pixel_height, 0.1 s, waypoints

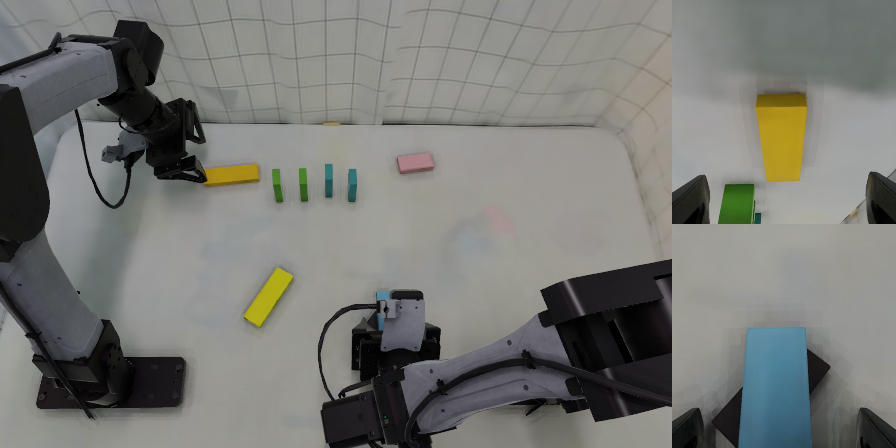R 94 711 171, -1 67 74, 100 0 2, 75. L -218 670 441, 34 94 5, -13 0 99, 76. Camera 738, 2 90 43, 100 -2 0

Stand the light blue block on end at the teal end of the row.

R390323029502501500501 L198158068499500500501
